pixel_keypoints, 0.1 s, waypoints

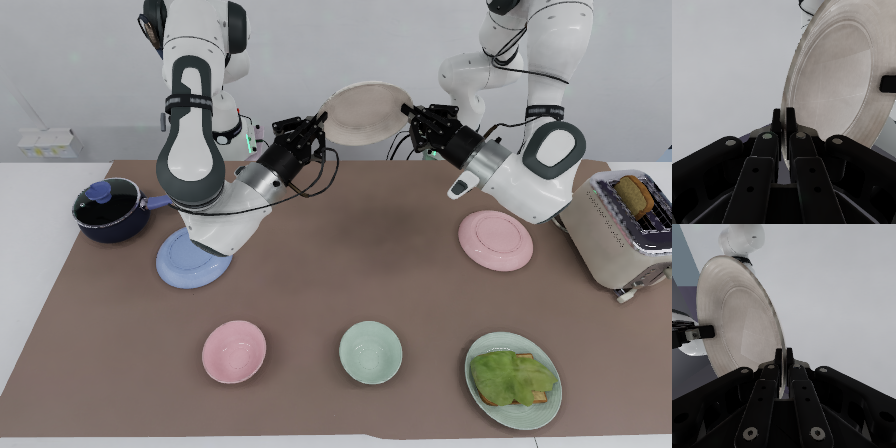R -30 -217 789, 57 -76 31, -82 -54 19, 7. L 148 -237 797, -72 -63 27, -69 67 -28, 6. Camera 886, 1 -59 -81

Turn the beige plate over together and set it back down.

R449410529487345499480336493 L613386529567332497573322491
